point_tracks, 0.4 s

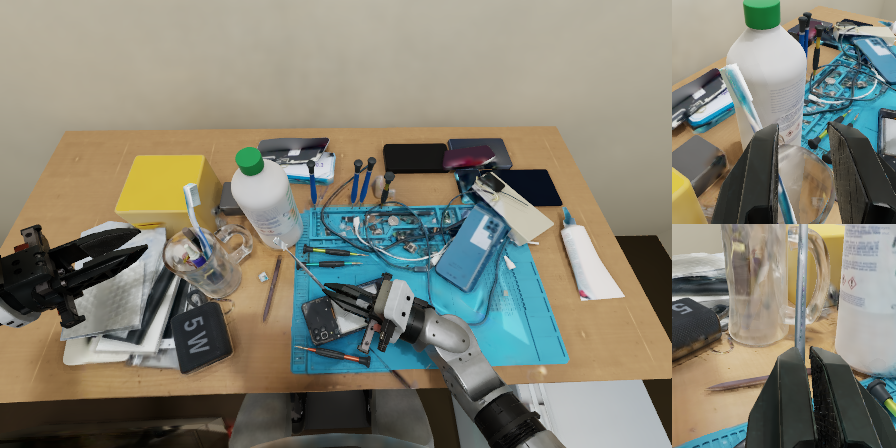R -9 97 407, -92 -35 17, 39 -81 44, 3. L -223 20 304, 79 -43 44, 59 72 -37, 20. Camera 501, 2 -46 -89
0: (409.8, 325.1, 0.386)
1: (326.9, 298.0, 0.402)
2: (333.2, 283.8, 0.412)
10: (-17.1, 303.1, 0.252)
11: (137.1, 255.8, 0.297)
12: (125.3, 228.8, 0.311)

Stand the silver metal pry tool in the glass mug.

0: (409.8, 325.0, 0.387)
1: (327.3, 297.1, 0.402)
2: (332.8, 284.6, 0.411)
10: (82.0, 291.9, 0.279)
11: (211.3, 259.0, 0.316)
12: (201.1, 233.0, 0.335)
